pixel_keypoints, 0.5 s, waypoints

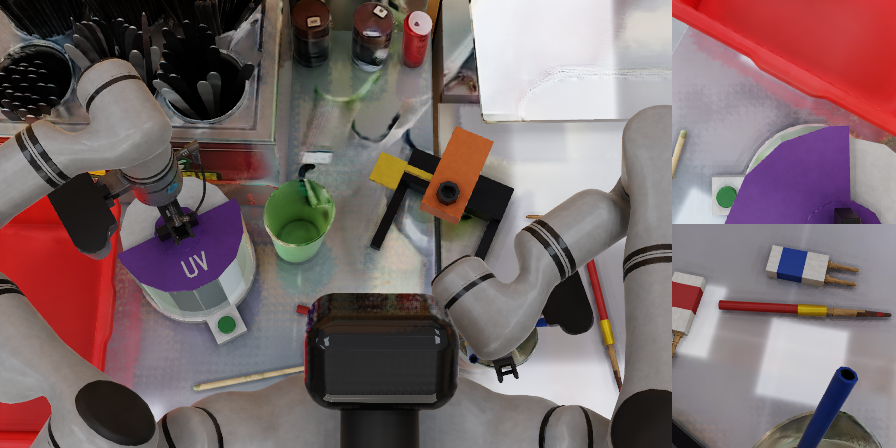R 207 156 1106, 25 26 93, 21 92 -32, 6. L -196 1 1103, 0 33 94, -47 -84 29, 12. Camera 1220, 0 -33 -95

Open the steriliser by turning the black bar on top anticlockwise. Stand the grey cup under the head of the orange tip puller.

R654640464661657467665681468 L326448500337495497350506503
